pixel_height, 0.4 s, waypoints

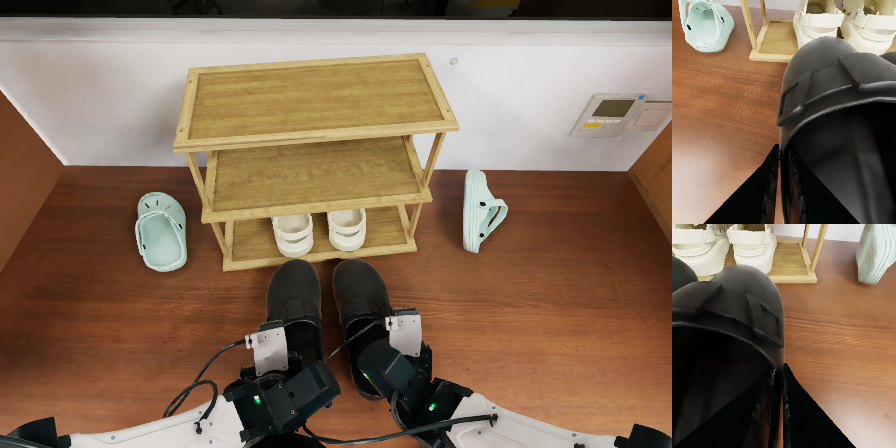R 110 721 259, 0 62 78, 100 -3 3, 9. L -119 717 231, -17 63 76, 98 2 21, 9. Camera 786, 0 80 59, 100 0 0

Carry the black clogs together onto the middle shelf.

R400297217508501502491 L265316211506500501491
